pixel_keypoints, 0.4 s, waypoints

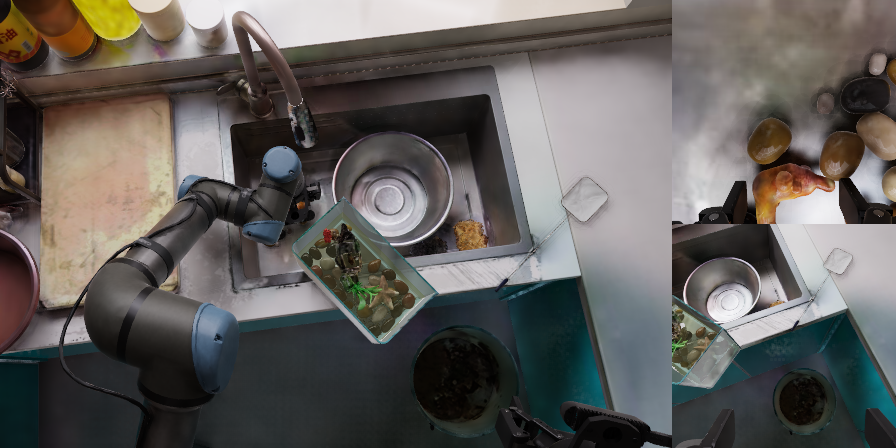R 280 246 764, 11 -23 97, 97 22 -6, 88. L -105 -48 1457, 1 25 97, -98 20 -5, 68. Camera 1216, 0 -25 -97

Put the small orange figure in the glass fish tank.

R737859500 L455450500450475501467468499
